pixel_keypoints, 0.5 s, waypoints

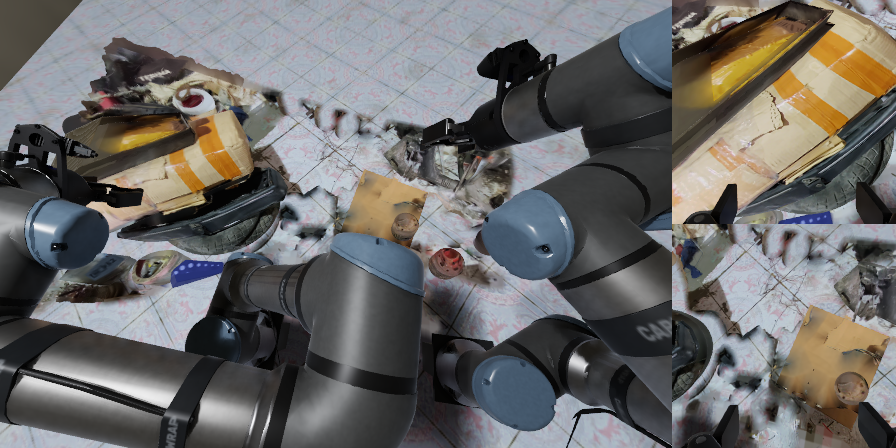R 216 -158 489, -24 -4 97, 97 0 24, 88. L -469 -80 513, -12 -20 97, 95 26 17, 88. Camera 1017, -7 -38 -92

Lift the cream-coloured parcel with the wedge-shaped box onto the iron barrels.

R549342768497367657530379706 L196527642264512617204484564
